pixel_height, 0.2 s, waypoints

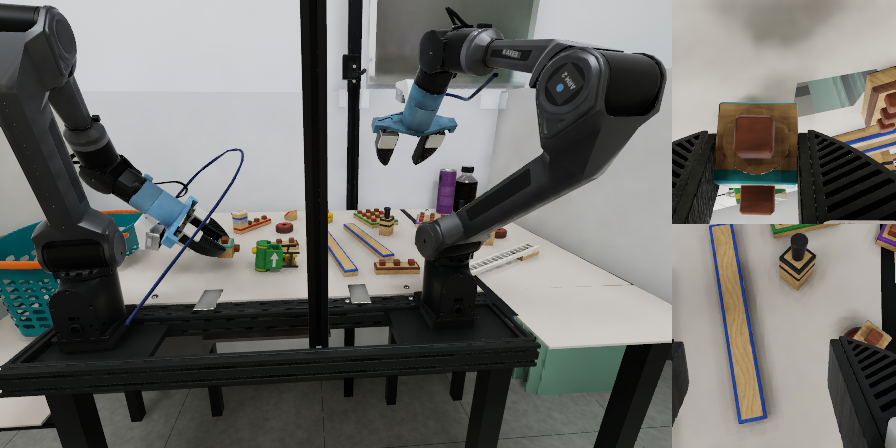R 142 82 724, -11 75 65, 99 0 16, 58. L -247 257 655, 69 68 24, -11 -23 97, 31. Camera 318, 0 31 95, 100 0 0

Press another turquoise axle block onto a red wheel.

R401158236500500500501 L222240067518514510469
